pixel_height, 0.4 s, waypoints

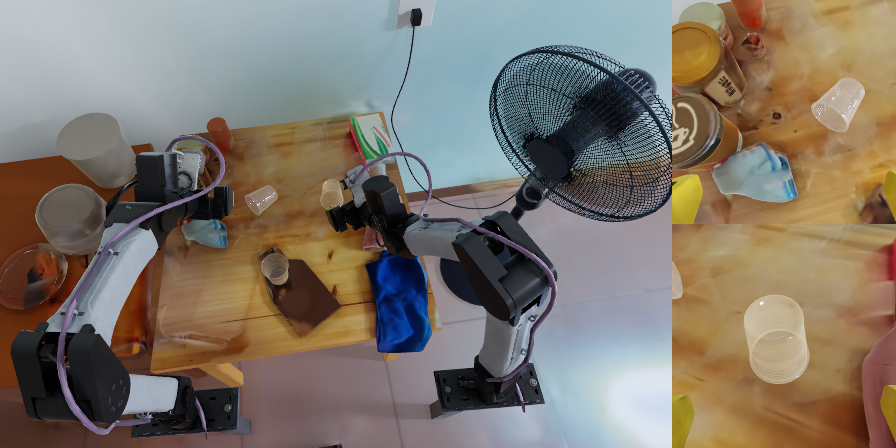R 16 840 534, -47 55 70, 84 1 55, 94. L -298 725 479, 7 73 68, 100 -1 -9, 94. Camera 903, -2 87 49, 100 2 0

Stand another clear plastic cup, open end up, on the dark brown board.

R347196073505499502500 L199189192507501500501
